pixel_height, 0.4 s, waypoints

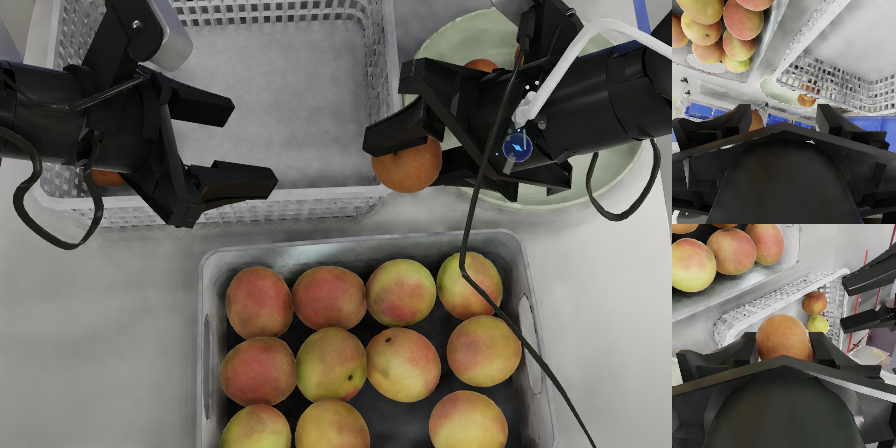R 40 556 349, -71 68 19, -68 -73 4, 41. L -83 557 359, 74 63 24, -43 16 89, 66. Camera 726, -2 88 47, 100 2 0

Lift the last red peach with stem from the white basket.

R470124127506496460496 L162094121499481555501
